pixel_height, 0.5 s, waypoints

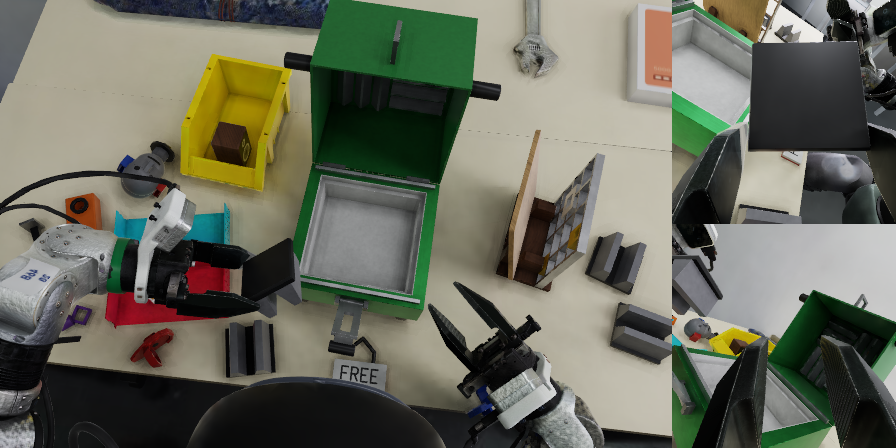R 113 508 135, -68 -34 65, 72 -47 51, 26. L -90 523 164, 97 25 -3, 10 -48 -87, 61. Camera 683, 0 92 40, 100 0 0

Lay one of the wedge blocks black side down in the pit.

R442306175501497501500 L365261188437515456489
